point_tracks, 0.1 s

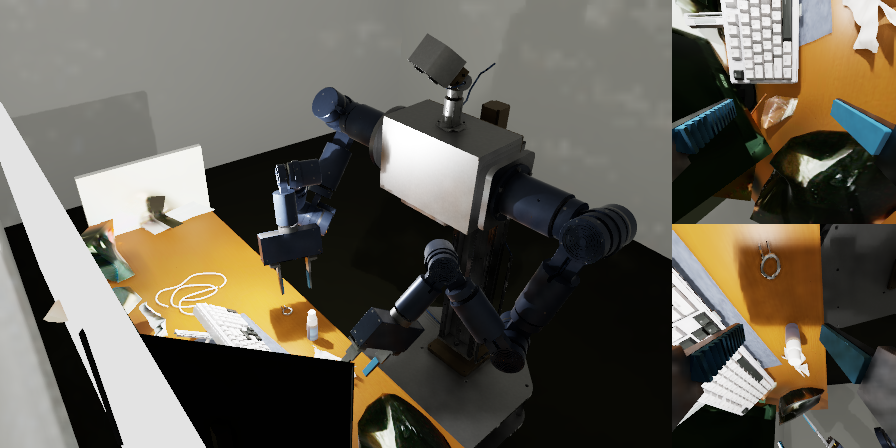R -108 167 1545, 10 95 30, 94 -18 27, 70. L 40 320 1264, -60 75 29, 65 23 72, 92. Base. Head -22 52. Camera 1141, 0 -83 -56
0: (290.4, 244.4, 1.509)
1: (279.6, 289.7, 1.533)
2: (311.7, 282.6, 1.557)
10: (388.0, 331.5, 1.228)
11: (369.5, 370.4, 1.304)
12: (337.7, 367.9, 1.223)
base: (0.000, 0.000, 0.000)
head: (-0.383, 0.899)

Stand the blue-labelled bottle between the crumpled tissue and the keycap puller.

0: (279.3, 234.8, 1.543)
1: (268.9, 279.3, 1.567)
2: (300.5, 272.5, 1.591)
10: (388.0, 331.5, 1.228)
11: (369.5, 370.4, 1.304)
12: (337.8, 367.9, 1.223)
head: (-0.382, 0.898)
